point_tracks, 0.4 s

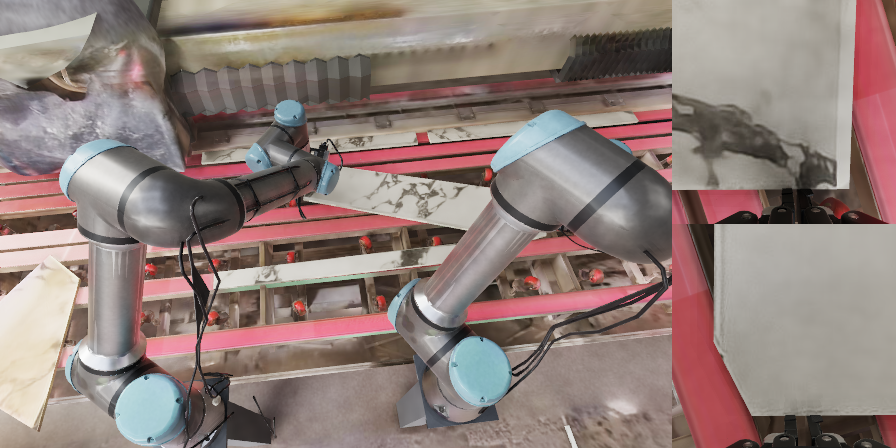R 615 3 1122, 3 50 86, 21 -85 49, 10. L -104 -114 1213, 2 50 86, -20 85 -49, 6. Camera 1002, -2 -50 -86
0: (570.8, 201.8, 1.019)
1: (550.8, 229.4, 1.115)
2: (550.2, 220.5, 1.130)
10: (298.5, 162.4, 1.109)
11: (301.4, 190.5, 1.207)
12: (303.5, 183.8, 1.219)

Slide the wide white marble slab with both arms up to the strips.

0: (568.2, 194.0, 1.031)
1: (548.7, 221.9, 1.128)
2: (547.7, 213.4, 1.142)
10: (298.6, 162.1, 1.108)
11: (302.0, 190.4, 1.205)
12: (303.8, 183.5, 1.218)
